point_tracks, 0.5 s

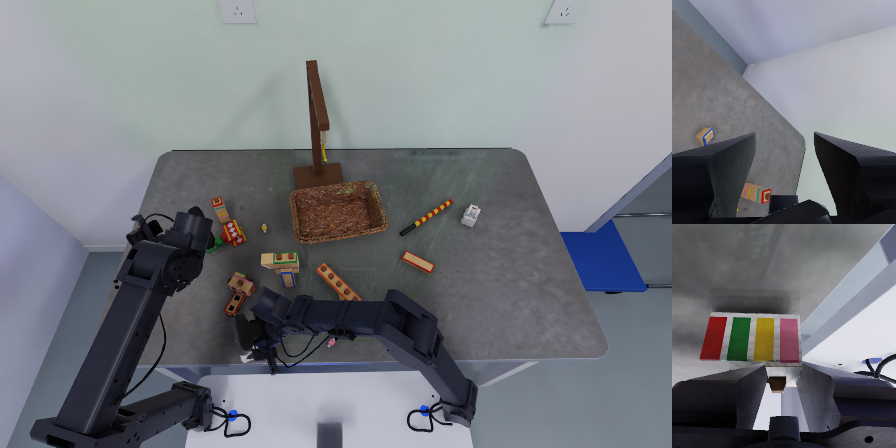R -220 322 877, -65 62 44, 39 77 -51, 22. L -393 53 721, -72 -10 68, -27 -87 -41, 46. Camera 955, 1 -56 -83
0: (275.4, 329.5, 0.823)
1: (245.9, 345.0, 0.887)
2: (250.3, 361.2, 0.866)
10: (168.1, 259.4, 0.639)
11: (137.0, 236.0, 0.708)
12: (152.6, 263.0, 0.735)

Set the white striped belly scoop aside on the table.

0: (275.3, 330.1, 0.824)
1: (246.6, 350.6, 0.880)
2: (248.7, 358.2, 0.870)
10: (168.2, 259.4, 0.639)
11: (137.0, 235.8, 0.708)
12: (152.7, 263.1, 0.735)
